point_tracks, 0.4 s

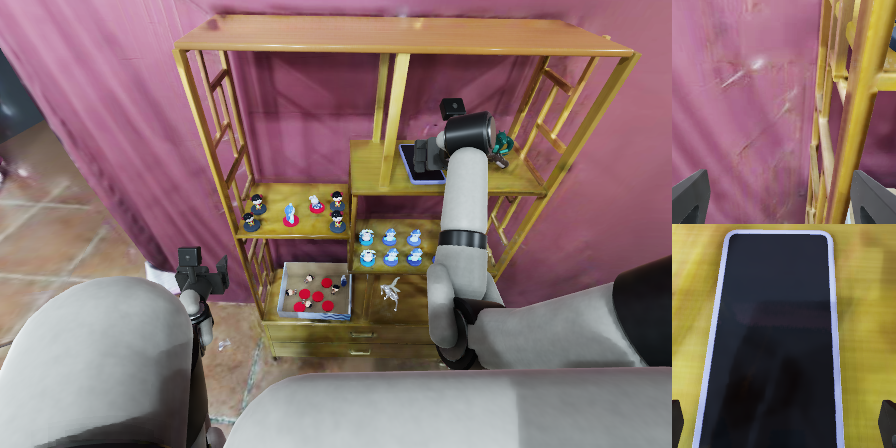R 231 -149 702, -7 -6 100, 100 -3 7, 89. L -319 92 779, -1 -56 83, 100 0 1, 63. Base. Camera 1036, 1 -72 -70
0: (459.7, 150.6, 0.583)
1: (412.2, 160.3, 0.699)
2: (457.8, 159.5, 0.706)
10: (195.0, 294.7, 0.679)
11: (228.5, 259.5, 0.779)
12: (196.3, 259.5, 0.778)
base: (0.000, 0.000, 0.000)

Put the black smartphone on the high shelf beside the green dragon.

0: (476.7, 163.7, 0.541)
1: (422.0, 170.1, 0.655)
2: (470.4, 167.9, 0.665)
10: (194.9, 294.6, 0.679)
11: (228.8, 259.4, 0.779)
12: (195.9, 259.5, 0.778)
